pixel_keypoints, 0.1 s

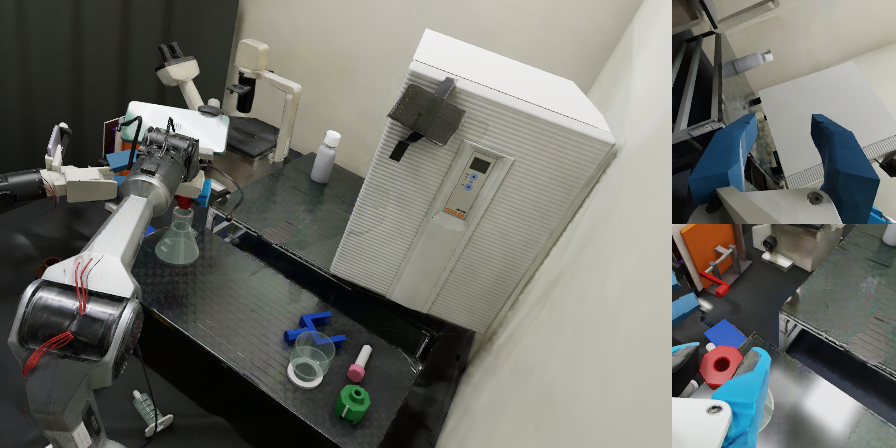R -282 -62 889, -25 7 97, 95 20 23, 35. L -387 -116 983, 80 -24 54, 34 -56 -76, 51. Camera 786, 29 -81 -51

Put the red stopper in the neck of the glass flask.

R347439503345452507356456498 L253433500317398497315434502
